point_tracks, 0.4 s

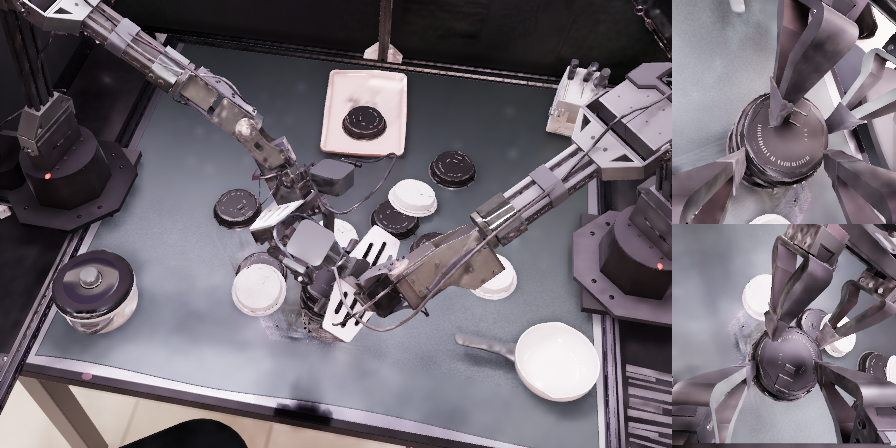R -5 85 1014, -41 8 91, 45 -85 28, 54. L -25 60 1037, 40 86 31, -44 48 -76, 54. Camera 982, 0 -60 -80
0: (372.3, 285.3, 0.905)
1: (320.3, 309.0, 1.004)
2: (344.6, 262.6, 1.024)
10: (282.1, 191.8, 0.999)
11: (305.7, 280.2, 1.009)
12: (329.7, 253.0, 1.065)

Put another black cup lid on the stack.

0: (371.3, 289.1, 0.924)
1: (320.8, 310.5, 1.024)
2: (344.7, 264.9, 1.043)
10: (281.6, 204.1, 1.015)
11: (304.3, 291.1, 1.025)
12: (328.1, 263.8, 1.081)
